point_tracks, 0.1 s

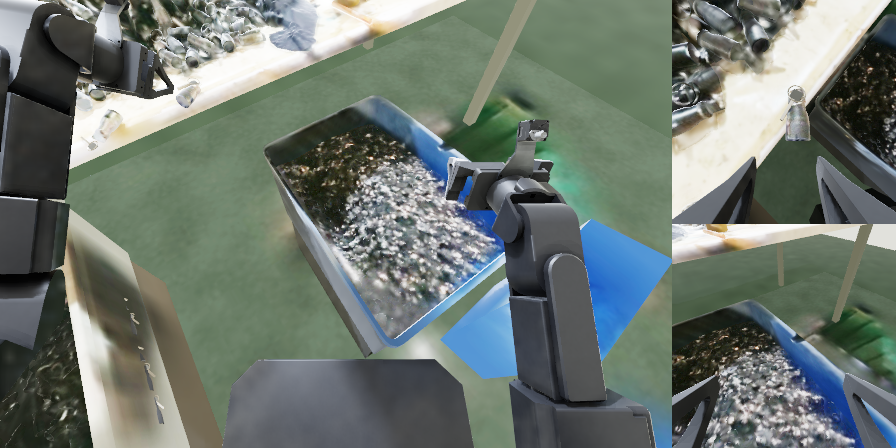R 245 -101 503, -2 -62 79, 100 0 3, 99. L -303 -233 501, 16 -11 98, 96 23 -13, 46. Base. Camera 381, -1 -50 -87
0: (517.2, 204.1, 0.409)
1: (446.6, 163.8, 0.502)
2: (516.3, 163.8, 0.505)
10: (84.4, 51.9, 0.383)
11: (172.7, 88.1, 0.496)
12: (137.8, 81.5, 0.505)
base: (0.000, 0.000, 0.000)

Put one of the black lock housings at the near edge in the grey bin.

0: (517.3, 204.1, 0.409)
1: (446.4, 163.8, 0.502)
2: (516.6, 163.8, 0.505)
10: (106.3, 55.2, 0.405)
11: (186.0, 90.8, 0.518)
12: (152.6, 83.9, 0.527)
base: (0.000, 0.000, -0.002)
